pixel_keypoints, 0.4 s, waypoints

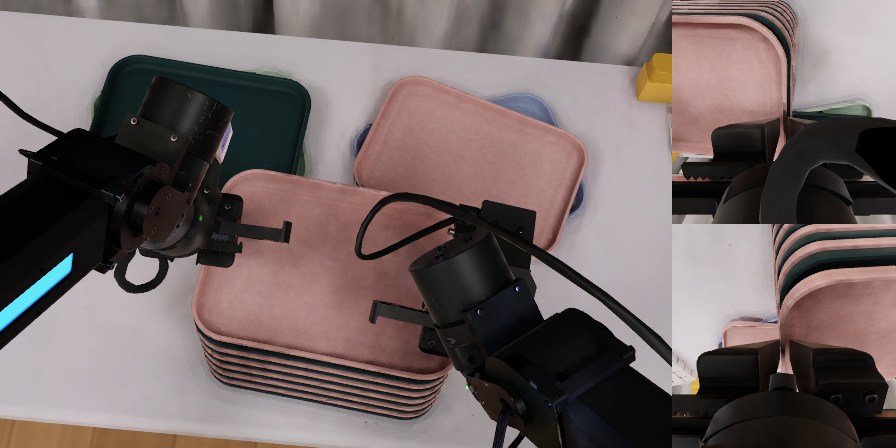R 111 77 788, -1 -11 99, -98 -22 -3, 6. L -111 11 814, 14 13 98, -98 -13 16, 6. Camera 898, 3 -44 -90

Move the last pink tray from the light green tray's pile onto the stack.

R648685509636637507614630507 L332496508363520506384524507
